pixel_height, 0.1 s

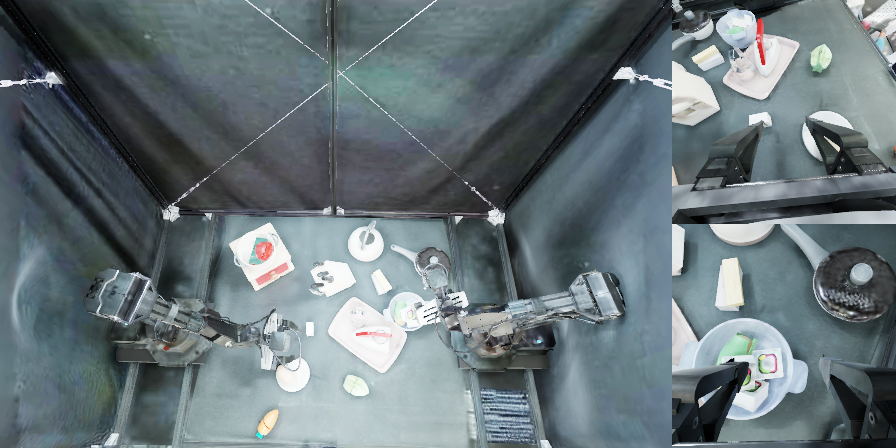R 276 1132 308, -20 85 49, 93 1 36, 61. L -108 1173 191, 78 63 0, -8 10 -99, 61. Camera 1246, 0 89 45, 100 0 0

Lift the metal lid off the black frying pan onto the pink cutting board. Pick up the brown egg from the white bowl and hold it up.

R427301113500500500500 L297346071499512515500
